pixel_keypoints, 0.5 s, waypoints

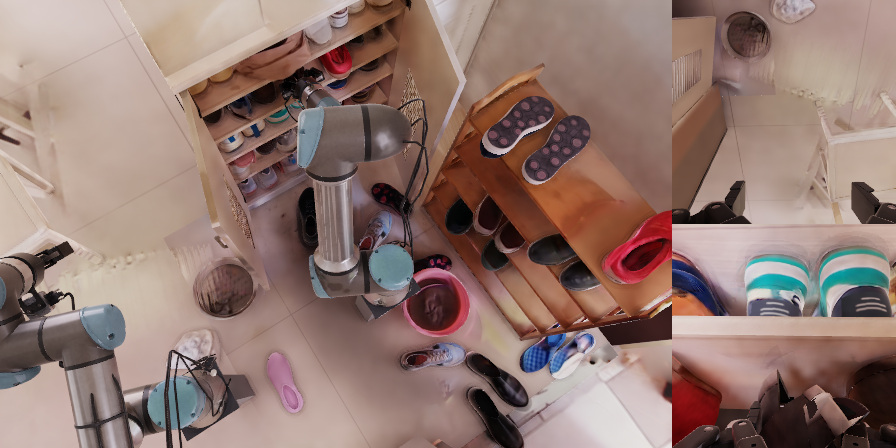R -133 -463 1491, -40 -57 72, -87 48 -10, 56. L -620 76 1017, -24 -12 96, -86 49 -16, 87. Camera 1979, 0 -30 -95

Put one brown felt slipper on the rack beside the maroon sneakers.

R471373421481352435469350441 L189571500185573500235534500
